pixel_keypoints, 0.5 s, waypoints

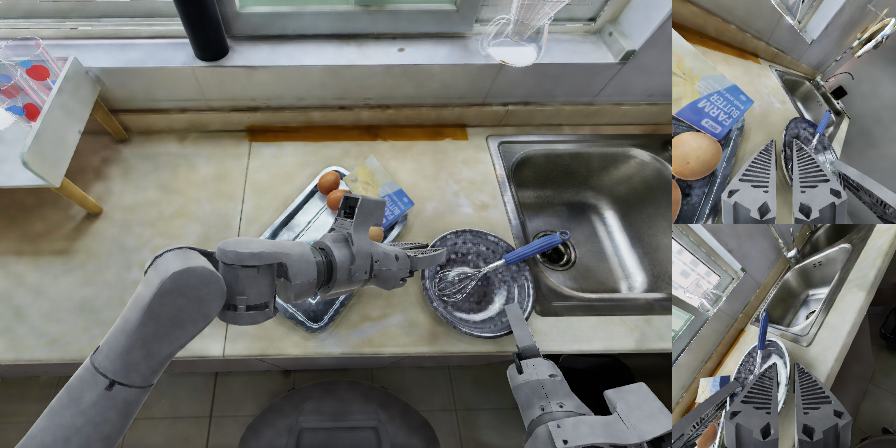R 287 151 504, 20 -44 88, 51 81 28, 29. L 167 48 558, 78 -3 62, 61 17 -77, 29. Base. Camera 560, 0 -46 -89

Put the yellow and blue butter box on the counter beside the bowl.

R712761381666627407685662409 L519547401587541411561529423 B500500500
